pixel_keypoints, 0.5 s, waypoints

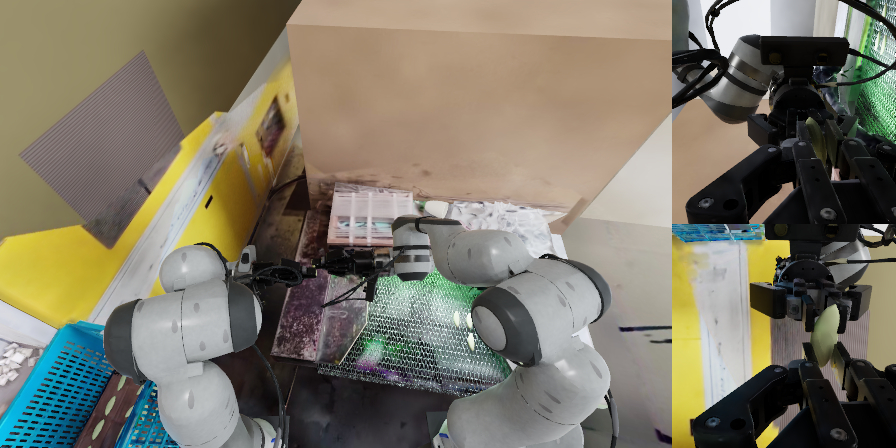R -58 120 983, -100 3 1, -3 -61 -79, 18. L -71 145 964, 100 -3 -1, 3 62 78, 18. Camera 1129, -3 -62 -79

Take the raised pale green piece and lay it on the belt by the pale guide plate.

R520557500481561493480556508 L436574499477579506476566494
